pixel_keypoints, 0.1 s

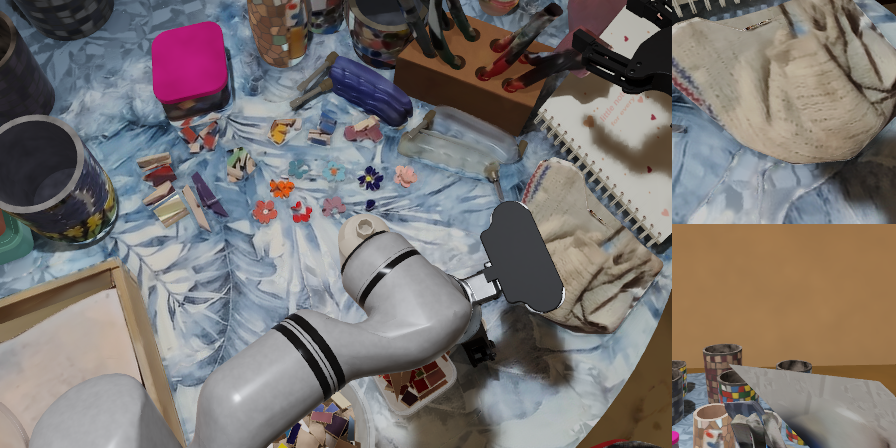R 258 -184 648, -57 -64 52, 80 -57 17, 62. L 159 116 784, 36 22 91, 31 89 -34, 38. Camera 797, 0 -35 -94

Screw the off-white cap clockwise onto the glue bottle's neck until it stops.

L618635500648684502631618500
